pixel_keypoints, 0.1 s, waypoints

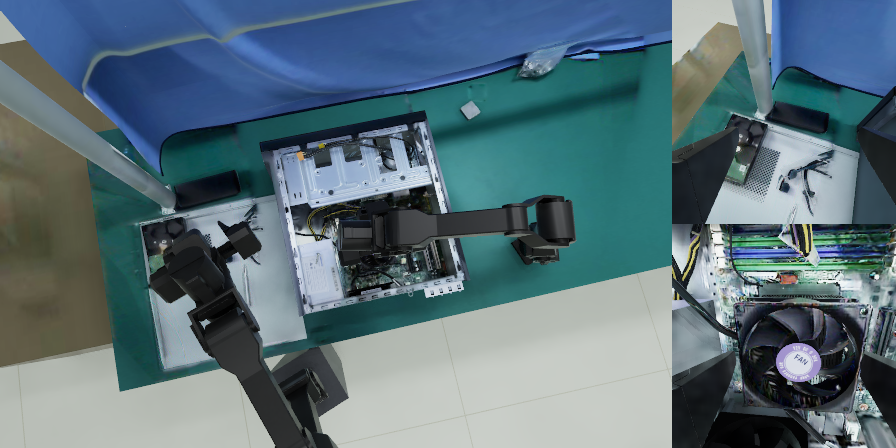R 88 57 1066, -11 20 97, 97 -19 15, 86. L -248 28 866, -41 -54 73, 85 -51 9, 86. Camera 1140, 1 -17 -99

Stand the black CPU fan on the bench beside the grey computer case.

R550525503518545503559531502 L379585500390500500339545500
